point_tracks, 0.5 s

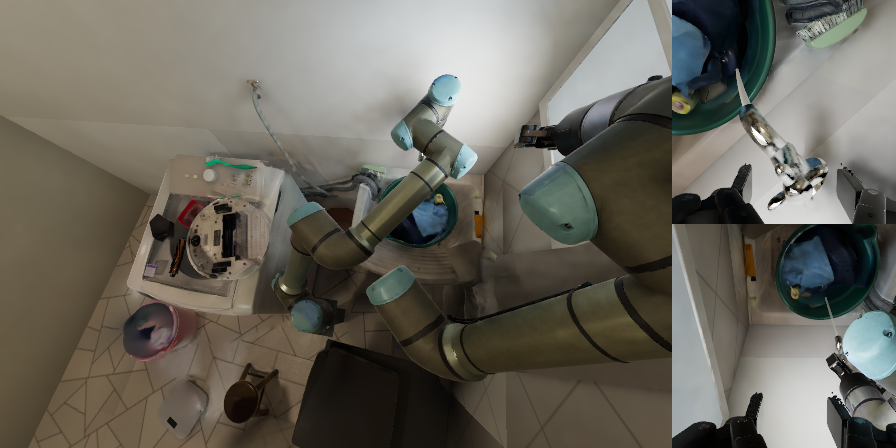R 389 -157 466, 22 -20 95, -97 -13 20, 50. L 335 -321 910, 20 4 98, -62 -77 16, 66. Camera 1375, -15 -34 -93
0: (585.7, 132.8, 0.352)
1: (559.0, 143.5, 0.460)
2: (517.7, 141.4, 0.473)
10: (431.1, 124.3, 0.792)
11: (417.4, 130.3, 0.917)
12: (432.9, 146.8, 0.903)

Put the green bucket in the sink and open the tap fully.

0: (585.6, 132.9, 0.352)
1: (559.1, 143.6, 0.460)
2: (517.5, 141.4, 0.473)
10: (431.0, 124.3, 0.793)
11: (417.4, 133.7, 0.917)
12: (432.6, 143.3, 0.905)
